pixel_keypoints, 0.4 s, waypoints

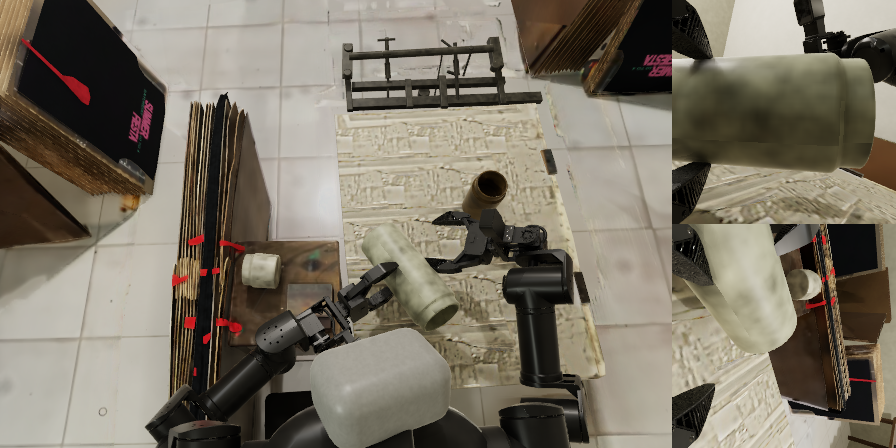R 216 40 1198, -80 -3 61, 30 -88 35, 92. L 156 115 1177, 84 -49 22, 12 57 82, 92. Camera 1258, 0 -37 -93

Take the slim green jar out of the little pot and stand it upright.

R641534498588561498599499498 L528616492568580480574570499
